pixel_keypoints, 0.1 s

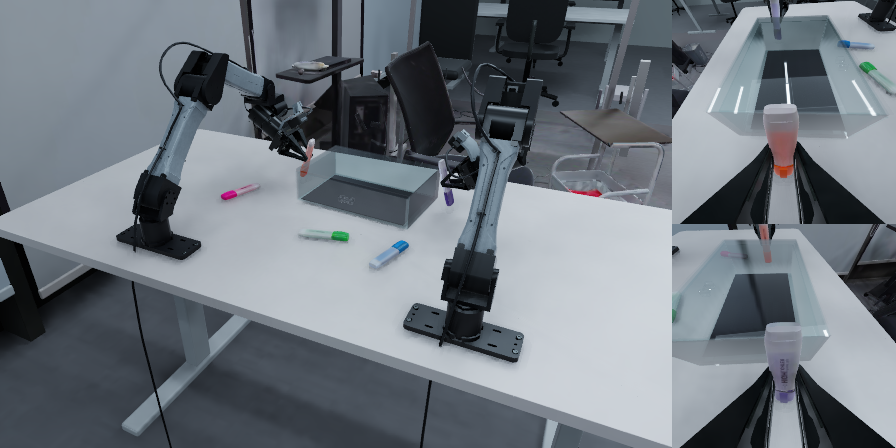R 279 -109 1285, -70 25 67, 54 -43 73, 24. L -84 -192 1436, 75 66 -6, -47 46 -76, 24. Camera 616, -1 -87 -49

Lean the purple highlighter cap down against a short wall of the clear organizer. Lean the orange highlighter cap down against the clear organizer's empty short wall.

R647418512603446513606439506 L442365500470411502476405495
